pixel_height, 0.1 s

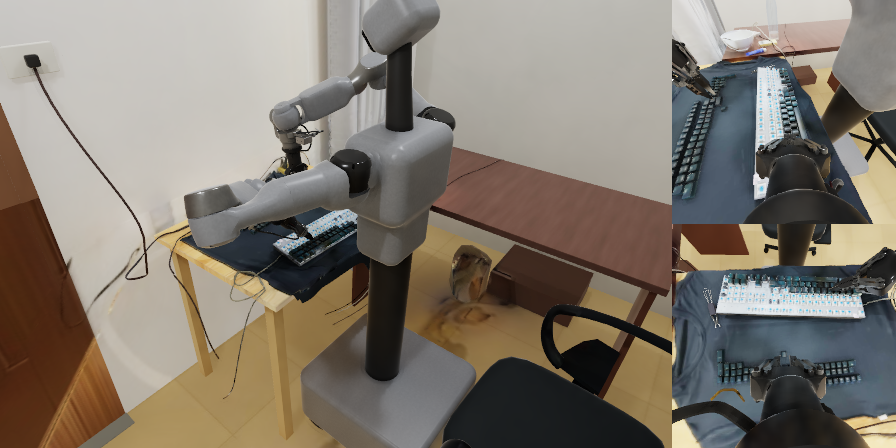R -130 761 1416, 13 99 -11, -65 0 -76, 20. L -79 796 1184, 50 76 41, 63 0 -78, 0. Camera 831, 0 53 85, 100 0 0

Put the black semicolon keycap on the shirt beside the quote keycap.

R304200069501501501499 L312240031499499501500
